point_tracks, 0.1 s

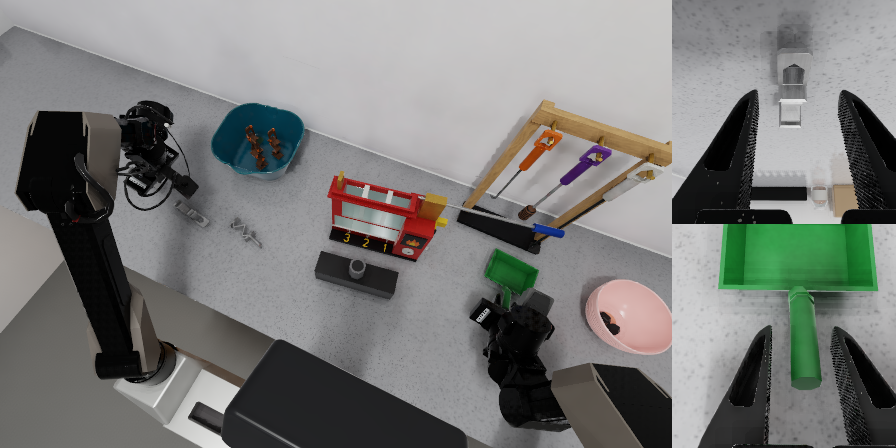R 358 166 667, 42 -39 82, 85 48 -21, 33. L -448 -113 785, -41 18 90, -45 81 -37, 42. Camera 727, 0 -42 -91
0: (506.6, 342.1, 0.568)
1: (493.5, 296.0, 0.672)
2: (517.8, 309.4, 0.661)
10: (150.0, 160.9, 0.677)
11: (147.4, 187.9, 0.773)
12: (163.9, 169.1, 0.796)

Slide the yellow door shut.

0: (507.1, 347.4, 0.556)
1: (493.3, 299.7, 0.660)
2: (518.8, 313.8, 0.648)
10: (150.0, 160.9, 0.677)
11: (147.4, 187.9, 0.773)
12: (164.0, 169.1, 0.796)
